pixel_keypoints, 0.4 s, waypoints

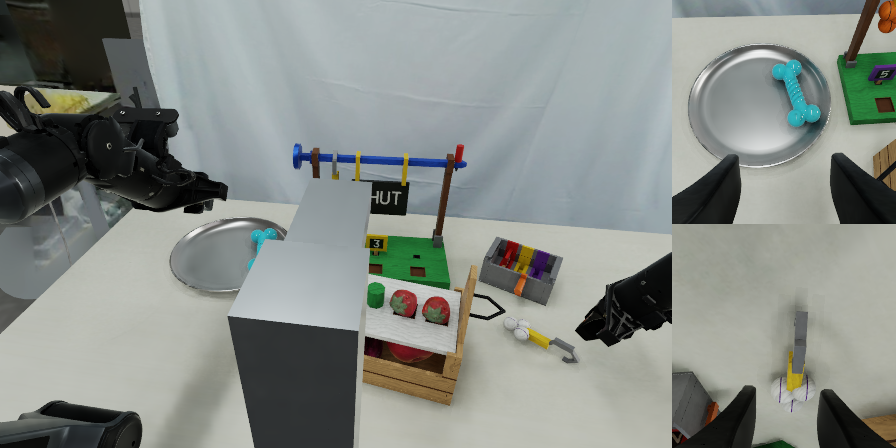R 387 155 634, -28 59 76, -71 41 -57, 31. L -211 -35 600, 13 17 98, 99 8 -14, 48. Camera 566, 0 -83 -56

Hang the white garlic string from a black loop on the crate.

R817600506754643501743668504 L303425494376461497328456496
